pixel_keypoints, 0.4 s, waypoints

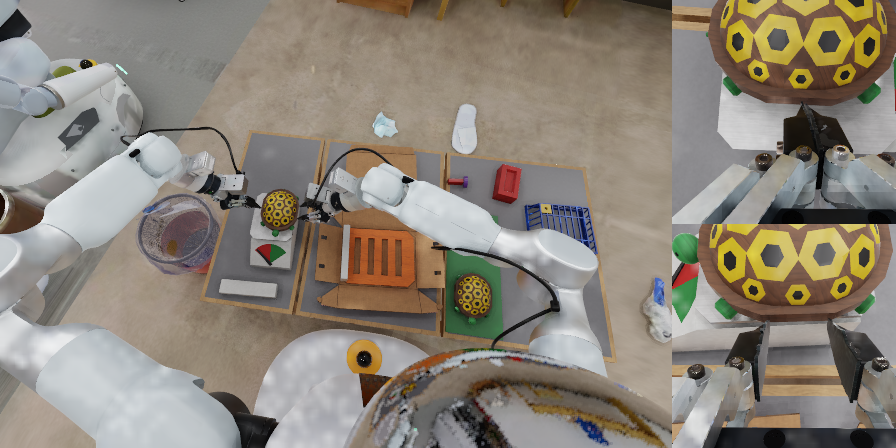R -100 -34 902, -70 16 70, 14 -92 36, 37. L -220 -48 895, 56 32 77, -7 94 -34, 0. Camera 1183, -1 -36 -93

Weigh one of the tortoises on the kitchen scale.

R479475512449500507452477504 L390457529423486523424477523
